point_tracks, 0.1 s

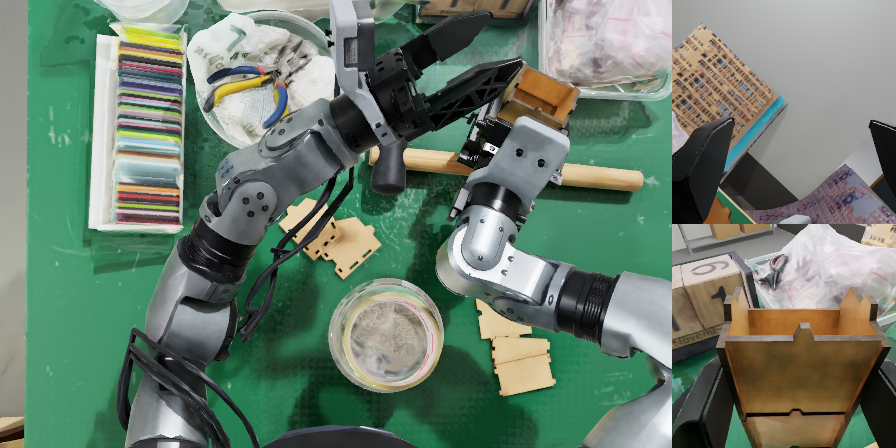R 190 -112 689, 40 -83 37, 90 44 1, 59. L 118 -135 528, 85 -45 -28, 7 63 -77, 78. Camera 742, 0 -16 -99
0: (491.3, 211.1, 0.644)
1: (494.8, 91.7, 0.689)
2: (566.7, 127.3, 0.690)
10: (355.6, 122.0, 0.562)
11: (510.2, 74.8, 0.490)
12: (478.0, 17.6, 0.566)

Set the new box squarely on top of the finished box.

0: (489.8, 213.0, 0.650)
1: (503.9, 101.2, 0.698)
2: (559.2, 128.4, 0.695)
10: (355.6, 121.8, 0.562)
11: (510.5, 75.1, 0.490)
12: (477.8, 17.0, 0.567)
